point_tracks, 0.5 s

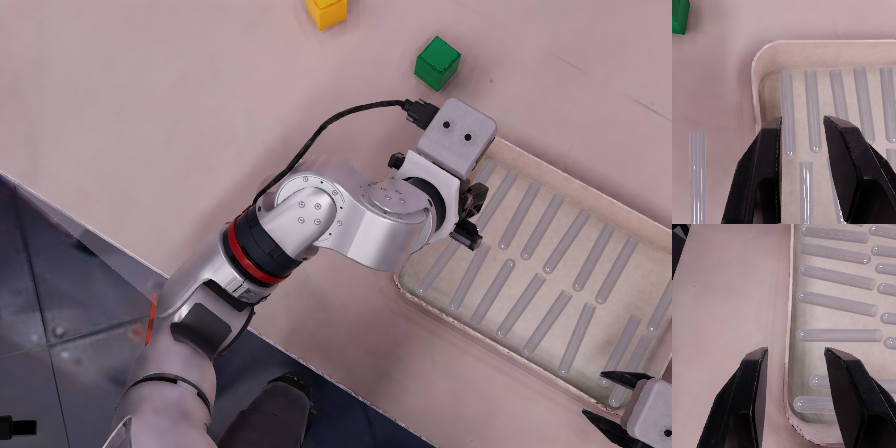R 234 152 853, -64 -25 73, 45 -89 9, 32. L 120 -35 890, 50 -21 84, 79 50 -35, 24. Camera 922, 0 -26 -97
0: (731.7, 455.0, 0.765)
1: (591.0, 424.5, 0.850)
2: (616.4, 370.6, 0.855)
10: (410.2, 212.0, 0.789)
11: (487.9, 197.2, 0.882)
12: (447.8, 173.9, 0.897)

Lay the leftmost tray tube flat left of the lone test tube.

0: (722.5, 456.3, 0.779)
1: (585.2, 426.5, 0.865)
2: (609.7, 374.1, 0.870)
10: (402.7, 210.6, 0.800)
11: (479.9, 193.3, 0.892)
12: (440.5, 172.5, 0.908)
